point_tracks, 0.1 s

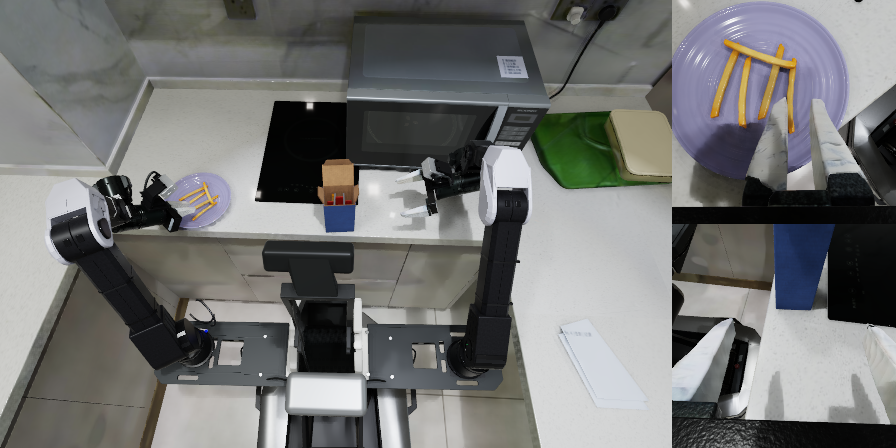R 170 -71 911, -93 20 30, -3 -87 49, 97. L -404 -42 964, 50 -18 85, 73 61 -30, 17. Camera 888, -2 -49 -87
0: (450.6, 185.3, 0.875)
1: (405.1, 215.9, 0.883)
2: (399.7, 177.9, 0.940)
10: (144.6, 215.6, 0.862)
11: (191.1, 212.6, 0.958)
12: (182.8, 204.4, 0.969)

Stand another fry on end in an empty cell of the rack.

0: (450.6, 185.3, 0.875)
1: (405.1, 216.0, 0.882)
2: (399.7, 177.6, 0.940)
10: (142.9, 216.9, 0.867)
11: (189.4, 213.4, 0.963)
12: (180.9, 205.5, 0.974)
